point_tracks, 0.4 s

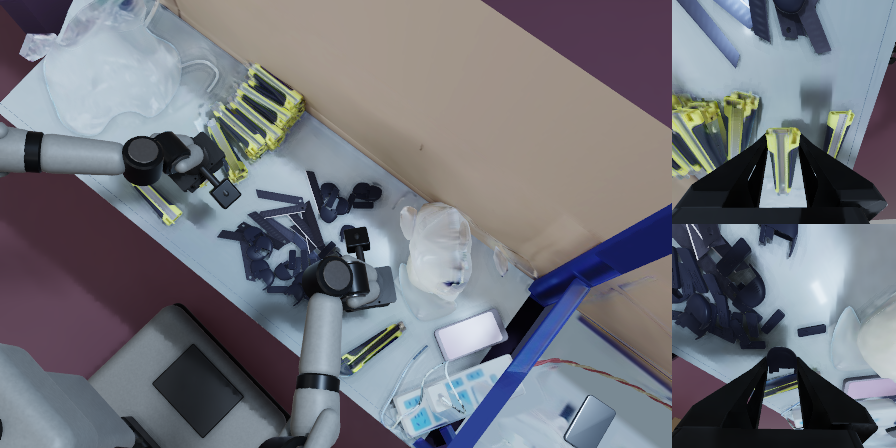R 51 134 1320, 0 25 97, 99 -16 4, 34. L -259 -94 1367, 0 24 97, -72 68 -17, 36. Camera 1368, 0 -24 -97
0: (366.1, 285.1, 1.203)
1: (349.0, 297.8, 1.319)
2: (377.6, 293.2, 1.321)
10: (189.9, 155.0, 1.251)
11: (191.5, 185.4, 1.363)
12: (213.0, 166.3, 1.372)

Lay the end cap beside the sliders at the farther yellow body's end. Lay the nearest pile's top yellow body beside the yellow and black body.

0: (365.6, 284.4, 1.203)
1: (357.6, 296.0, 1.319)
2: (368.1, 294.3, 1.320)
10: (185.4, 162.4, 1.270)
11: (194.1, 185.9, 1.385)
12: (201.6, 179.0, 1.388)
